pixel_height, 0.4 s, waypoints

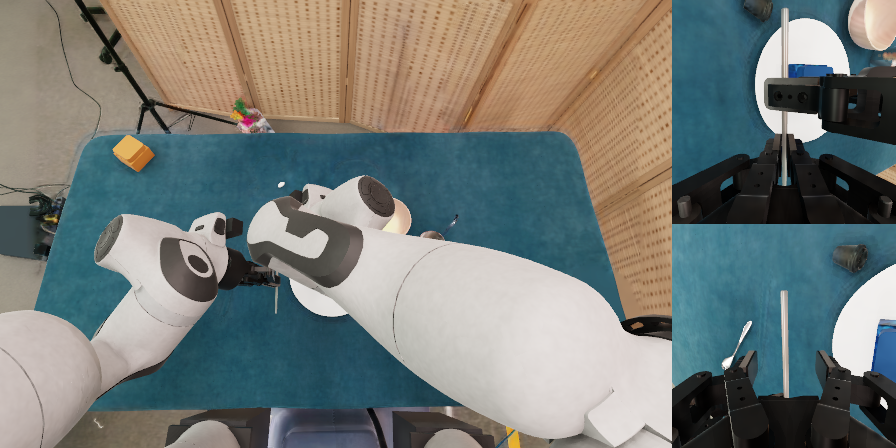R -112 738 224, -53 85 -2, 85 53 2, 52. L -128 737 172, 53 85 2, 85 -53 2, 5. Camera 869, 1 93 38, 100 -1 0

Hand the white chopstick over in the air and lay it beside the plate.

R281256123501499500501 L271280130500500500495
